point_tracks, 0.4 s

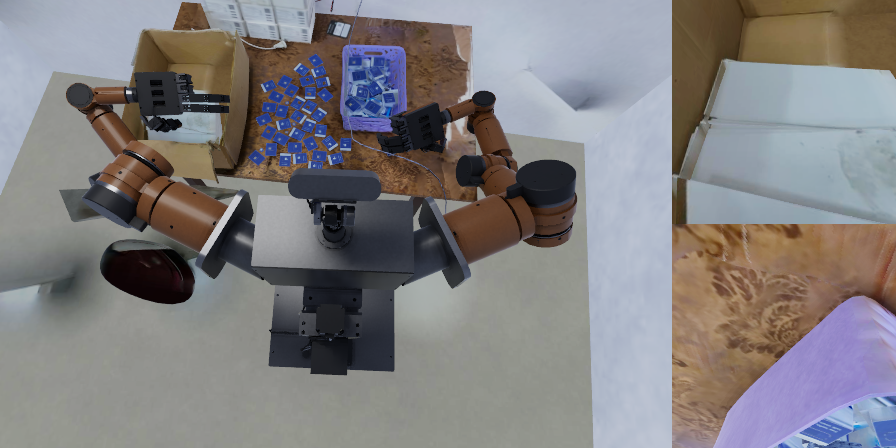R 230 -314 1428, -26 -18 95, 94 16 29, 84, tips -94 -66 156, -127 -152 153, -104 -174 150, -37 -90 43, -19 -109 35. L -498 -381 1324, 0 -1 100, 78 -63 0, 151, tips -94 46 167, -183 208 115, -159 232 111, -37 91 43, -18 109 35. Camera 1364, 0 -28 -96
0: (413.4, 137.6, 1.314)
1: (385.9, 135.2, 1.412)
2: (411.1, 141.7, 1.443)
3: (-0.094, -0.066, 0.156)
4: (-0.127, -0.152, 0.153)
5: (-0.104, -0.174, 0.150)
6: (-0.037, -0.090, 0.043)
7: (-0.019, -0.109, 0.035)
10: (175.3, 101.2, 1.204)
11: (209.2, 96.1, 1.324)
12: (170.3, 127.8, 1.325)
13: (-0.094, 0.046, 0.167)
14: (-0.183, 0.208, 0.115)
15: (-0.159, 0.232, 0.111)
16: (-0.037, 0.091, 0.043)
17: (-0.018, 0.109, 0.035)

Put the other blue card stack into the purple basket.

0: (411.6, 139.3, 1.341)
1: (386.0, 135.7, 1.441)
2: (411.4, 141.1, 1.467)
3: (-0.094, -0.065, 0.156)
4: (-0.127, -0.153, 0.153)
7: (-0.019, -0.109, 0.036)
14: (-0.183, 0.208, 0.116)
15: (-0.159, 0.231, 0.111)
17: (-0.019, 0.109, 0.035)
